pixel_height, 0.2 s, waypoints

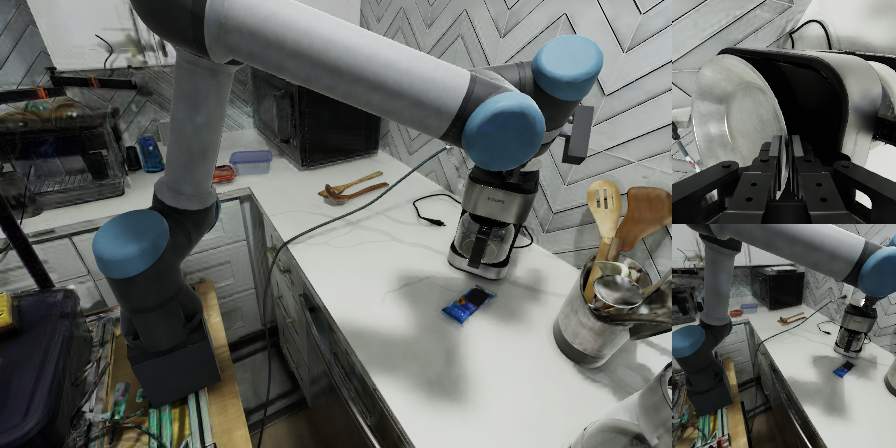R 359 281 625, 25 76 60, -29 65 -70, 6. Camera 570, 1 56 83, 100 -1 0

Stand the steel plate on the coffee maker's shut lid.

R511169287500500500494
